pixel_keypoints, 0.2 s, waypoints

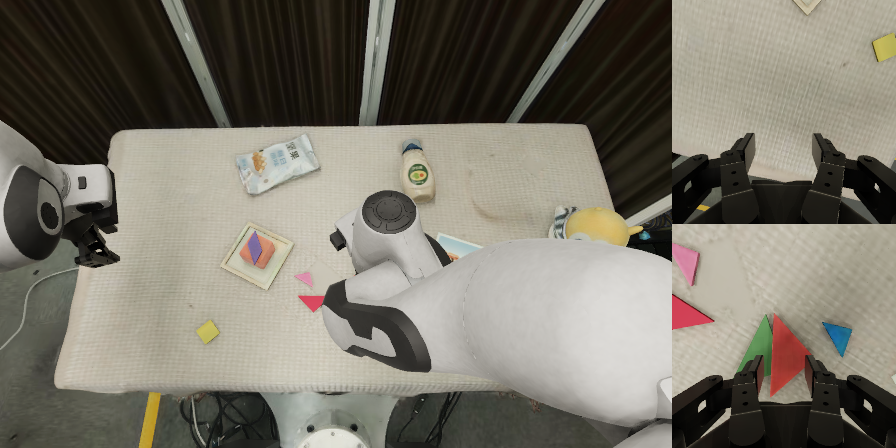R 71 119 818, 1 41 91, 83 -51 22, 37. L -408 34 737, 2 41 91, 28 87 -39, 51. Camera 850, -1 -41 -91

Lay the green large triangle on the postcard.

R538567493520604496546587492 L235485500277554500274502500
